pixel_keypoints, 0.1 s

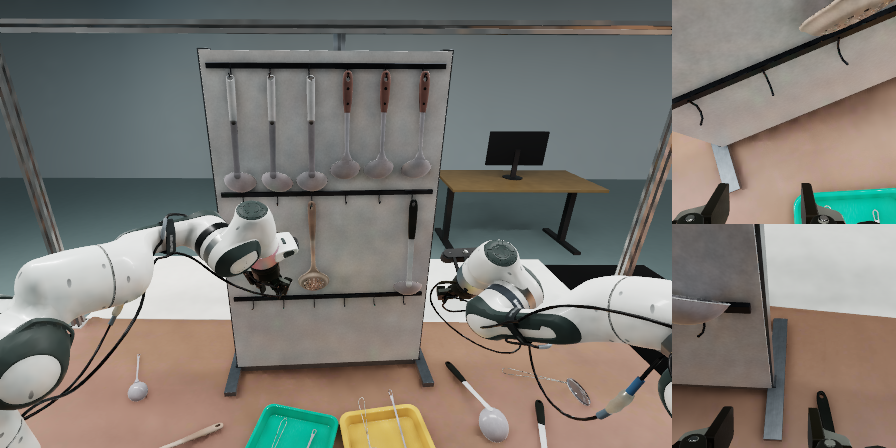R 352 224 1130, -2 45 89, 100 -5 5, 51. L -189 201 1091, -1 66 75, 94 26 -22, 49. Camera 1057, 0 -92 -38

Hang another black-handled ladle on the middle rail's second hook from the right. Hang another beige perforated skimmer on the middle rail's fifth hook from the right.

R627600523602625513628622515 L422582505437627496417613500
